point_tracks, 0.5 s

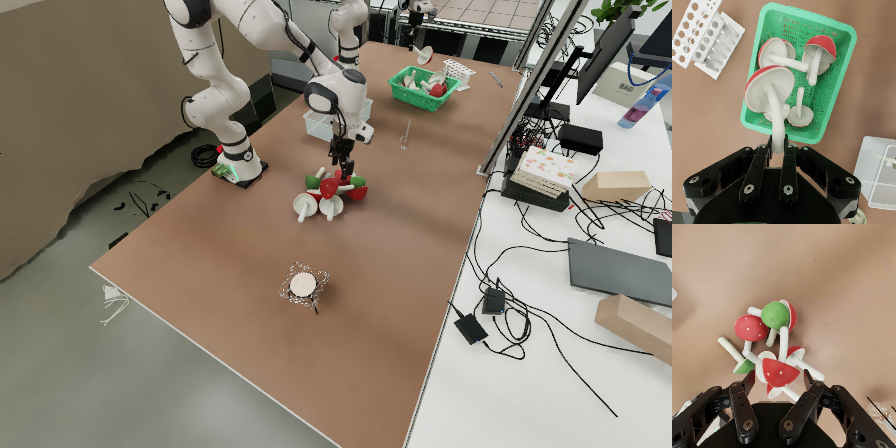R 11 -196 1004, -11 60 79, 40 76 -52, 81. L 420 -981 1488, 4 60 80, -42 73 -53, 20. Camera 874, -2 -59 -80
0: (343.1, 145.3, 0.909)
1: (333.7, 163.2, 1.030)
2: (344.5, 180.9, 0.978)
10: (415.4, 22.1, 1.393)
11: (410.3, 49.4, 1.478)
12: (412.2, 46.6, 1.499)

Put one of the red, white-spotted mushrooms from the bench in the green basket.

0: (344.3, 146.8, 0.912)
1: (334.9, 165.4, 1.033)
2: (346.4, 182.3, 0.980)
10: (417.7, 22.3, 1.405)
11: (412.4, 48.7, 1.496)
12: (413.5, 47.3, 1.507)
